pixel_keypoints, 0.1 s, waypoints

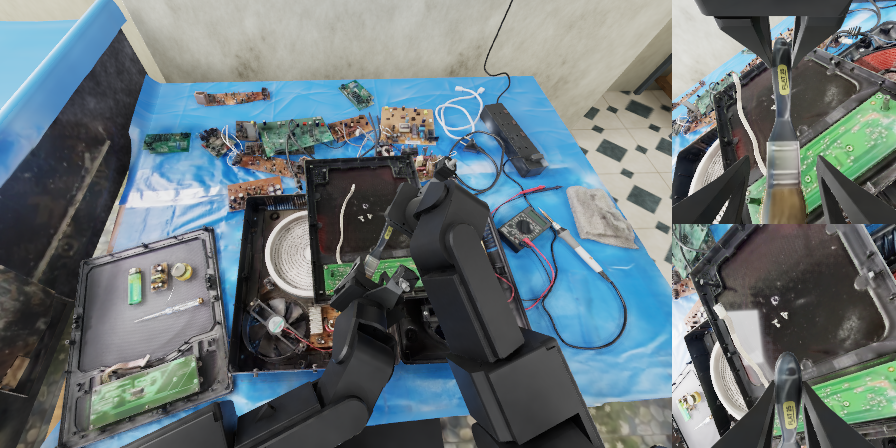R 111 -9 555, -26 6 96, 83 52 20, 20. L 62 83 533, 16 -56 81, 84 51 20, 51. Base. Camera 673, 0 -50 -87

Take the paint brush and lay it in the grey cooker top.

R597485501555490504564498497 L529648511551581510517550509 B500500500
